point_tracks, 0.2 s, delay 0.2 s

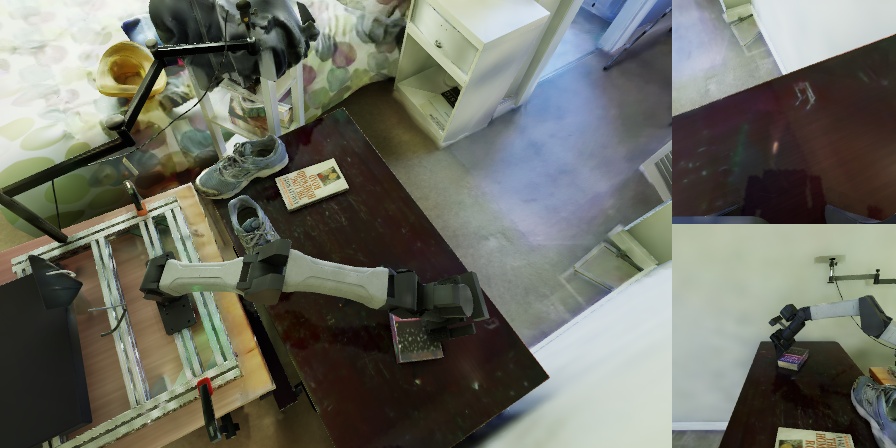R 242 216 908, 64 26 72, 13 89 -43, 73. Camera 932, 0 -44 -90
0: (414.1, 311.8, 0.821)
1: (435.2, 297.4, 0.928)
2: (444.9, 337.3, 0.887)

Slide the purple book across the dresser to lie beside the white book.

0: (394.8, 316.4, 0.798)
1: (398.7, 299.6, 0.923)
2: (418.4, 336.8, 0.885)
